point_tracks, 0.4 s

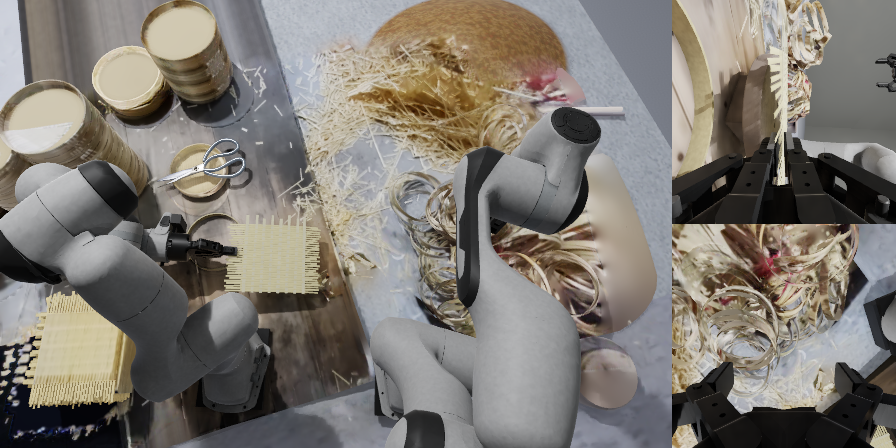R 338 -33 895, 1 33 95, -43 86 -29, 85. L -288 74 1137, 98 9 15, 17 -31 -94, 6. Camera 1541, 0 -32 -95
0: (516.5, 185.6, 0.781)
1: (501.8, 188.3, 0.910)
2: (486.1, 229.8, 0.879)
10: (184.2, 247.6, 1.119)
11: (229.7, 249.9, 1.125)
12: (230.4, 252.3, 1.150)

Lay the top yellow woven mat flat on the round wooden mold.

0: (516.5, 185.8, 0.781)
1: (501.7, 188.4, 0.910)
2: (486.0, 230.0, 0.879)
10: (184.4, 247.3, 1.121)
11: (229.2, 246.8, 1.100)
12: (231.3, 254.5, 1.178)
